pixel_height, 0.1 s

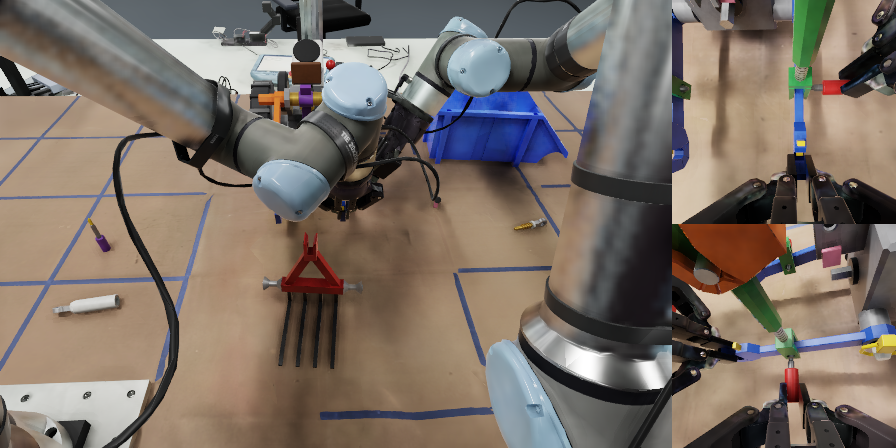R 67 488 618, -51 82 -25, -5 26 96, 13. L 19 494 536, -2 93 36, 100 0 5, 11. Camera 562, 1 70 71, 100 -1 0

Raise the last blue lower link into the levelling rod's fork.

R364183073500500500487 L343212068500500500490
